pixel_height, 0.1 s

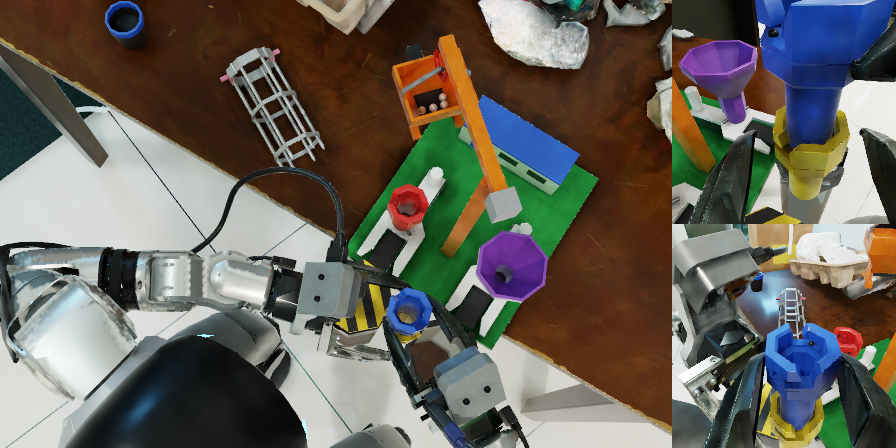R 70 805 106, -47 10 88, 88 2 47, 40. L 63 866 108, 96 17 -20, -20 -1 -98, 64. Camera 987, 0 97 24, 100 0 0

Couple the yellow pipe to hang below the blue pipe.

R410317182500498500460 L395321121500501501501
